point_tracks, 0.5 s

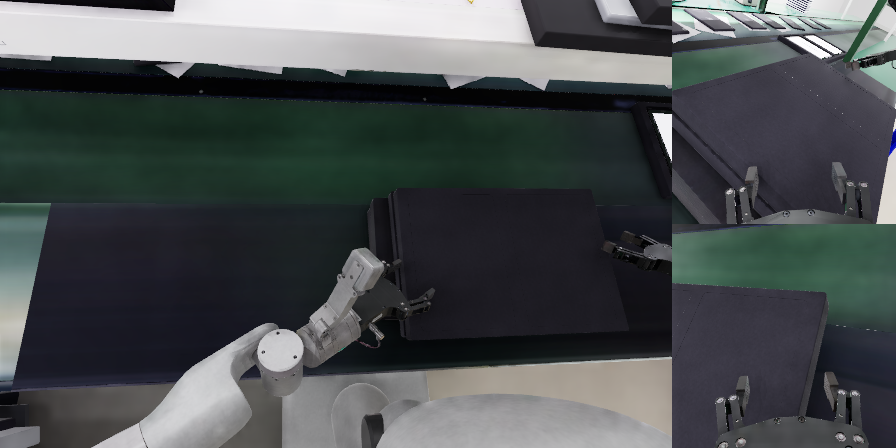R 540 36 675, -53 -42 73, 84 -21 49, 71. L 127 97 611, 79 -37 50, 61 57 -55, 70. Camera 753, 11 -34 -94
0: (703.4, 276.7, 0.587)
1: (610.6, 248.9, 0.652)
2: (632.1, 237.4, 0.697)
10: (357.1, 315.6, 0.552)
11: (430.0, 298.6, 0.587)
12: (391.7, 264.3, 0.636)

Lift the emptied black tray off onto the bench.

0: (681.2, 283.3, 0.612)
1: (593.7, 256.6, 0.676)
2: (614.7, 244.8, 0.722)
10: (358.5, 324.7, 0.575)
11: (428.2, 307.0, 0.611)
12: (390.8, 273.8, 0.660)
